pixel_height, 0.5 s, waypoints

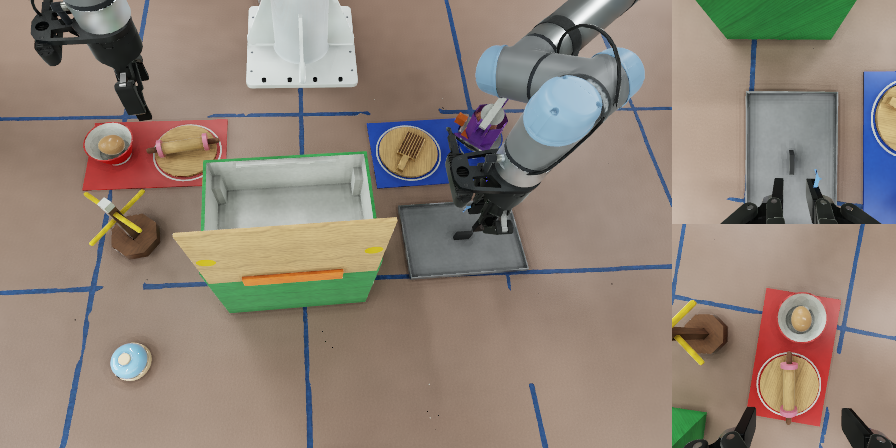R -318 637 532, 0 100 0, -22 0 97, 87. L 293 710 342, 0 100 0, -9 0 100, 28. Camera 810, 4 91 41, 100 -4 0

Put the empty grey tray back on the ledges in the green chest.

R145099173500500500501 L466233030500500500499
